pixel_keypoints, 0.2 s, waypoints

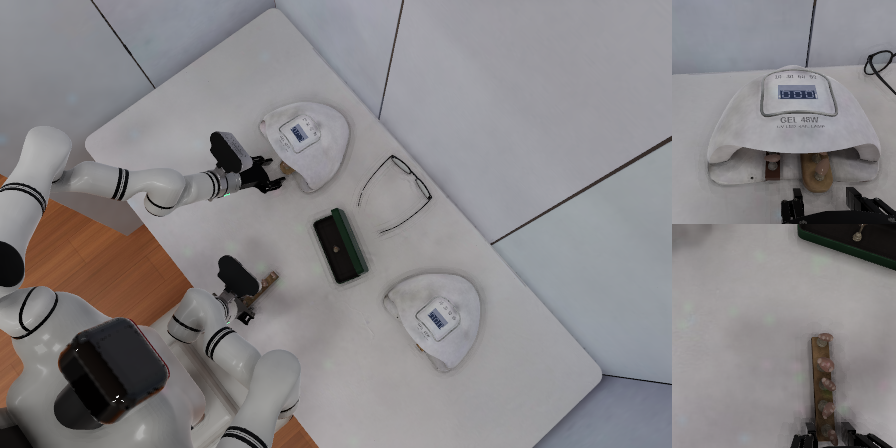R -212 187 1305, 13 7 99, 71 69 -14, 30. L -149 -124 1343, 54 -21 81, 56 81 -17, 48. Camera 1335, 0 -19 -98

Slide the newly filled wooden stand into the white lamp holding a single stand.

R391628503399609503416635502 L403433500446441499429403500
